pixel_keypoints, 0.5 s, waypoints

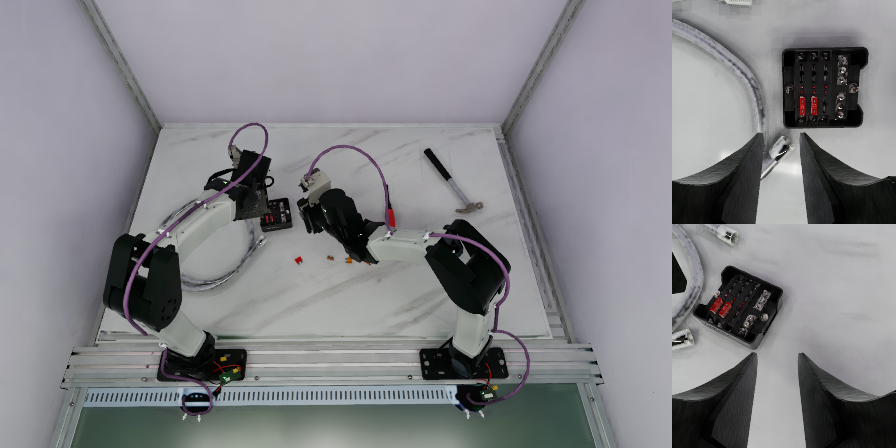R -75 -37 991, -59 -45 67, 78 -53 33, 34. L -211 -36 997, -12 -10 99, 98 -16 11, 31. Camera 945, 1 -50 -86

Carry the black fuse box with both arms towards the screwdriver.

R500516509466495511480479508 L416488506428482505412486506
